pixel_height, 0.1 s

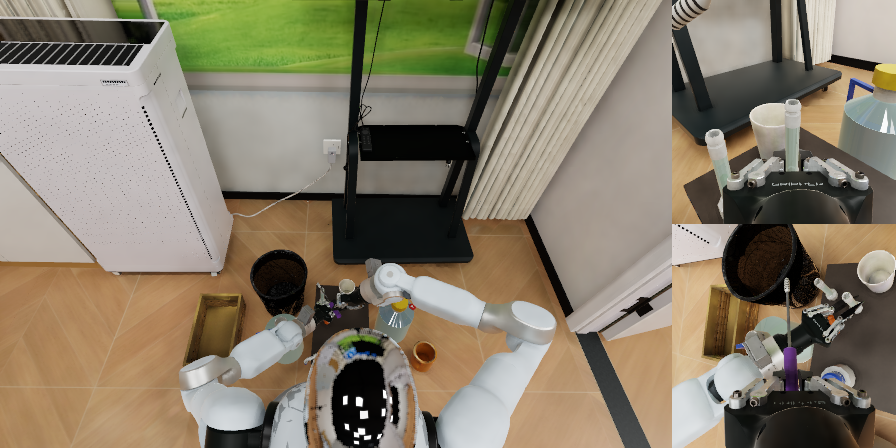R 23 1127 533, -53 84 9, 85 52 13, 16. L 47 1341 669, 64 42 65, 71 0 -70, 15. Camera 1549, 2 78 63, 100 -2 0

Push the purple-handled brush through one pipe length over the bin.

R335309422500500500484 L340302209500500500485
